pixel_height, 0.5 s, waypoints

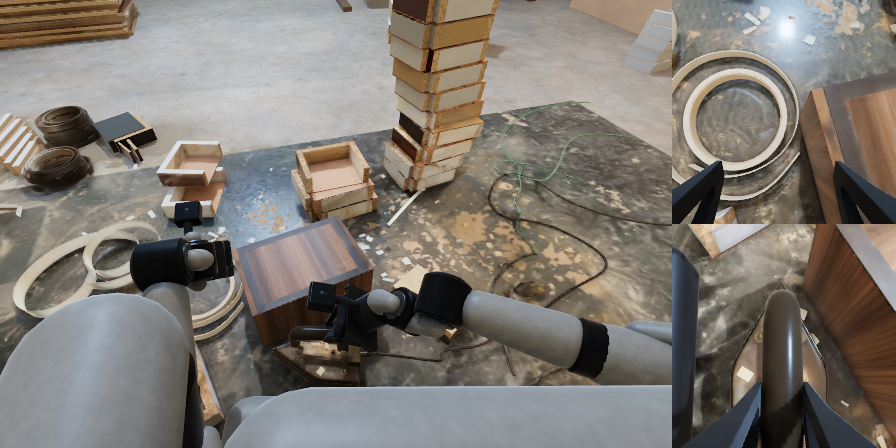R -15 580 279, -63 77 5, 5 -2 100, 25. L -260 532 405, -12 78 61, 98 0 20, 68. Base. Camera 740, 0 72 69, 100 1 0

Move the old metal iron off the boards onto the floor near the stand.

R308337144501497502475 L208262208500500500502 B500500500
